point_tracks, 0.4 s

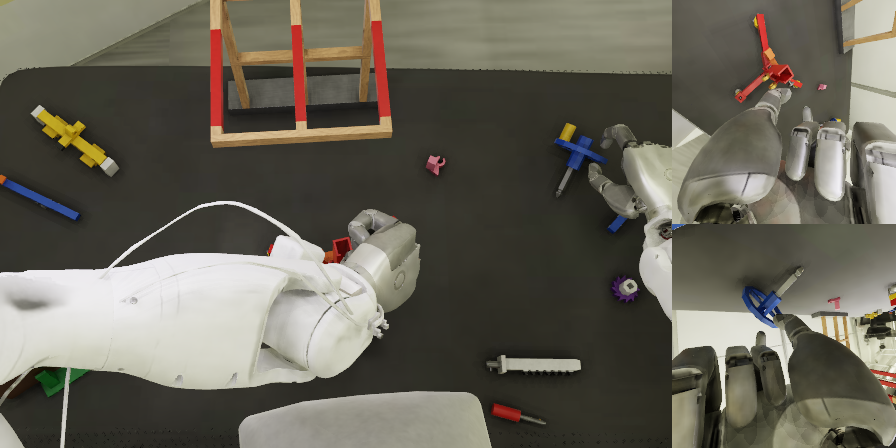R 397 -101 1021, -27 -30 91, -39 90 18, 24, tips -48 -74 196, -45 -105 196, -28 -73 100, -8 -77 94, 10 -85 84. L 40 28 840, -19 -35 92, 91 -42 2, 31, tips -50 73 194, -48 112 193, -28 77 99, -7 79 94, 11 85 83. Camera 1015, 0 -32 -95
0: (656.7, 175.4, 0.911)
1: (607.4, 143.1, 1.017)
2: (593.8, 170.1, 1.025)
3: (-0.048, -0.074, 0.196)
4: (-0.045, -0.105, 0.196)
5: (-0.028, -0.073, 0.100)
6: (-0.008, -0.077, 0.094)
7: (0.010, -0.085, 0.084)
10: (394.1, 289.3, 0.730)
11: (386.8, 238.1, 0.841)
12: (349.6, 255.6, 0.839)
13: (-0.050, 0.073, 0.194)
14: (-0.048, 0.112, 0.193)
15: (-0.028, 0.077, 0.099)
16: (-0.007, 0.079, 0.094)
17: (0.011, 0.085, 0.083)

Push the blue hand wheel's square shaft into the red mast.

0: (652.5, 174.5, 0.918)
1: (603.7, 142.9, 1.024)
2: (590.6, 169.0, 1.031)
4: (-0.045, -0.104, 0.196)
5: (-0.028, -0.073, 0.099)
10: (394.1, 289.3, 0.730)
11: (388.0, 237.7, 0.841)
12: (348.4, 256.3, 0.839)
14: (-0.048, 0.111, 0.192)
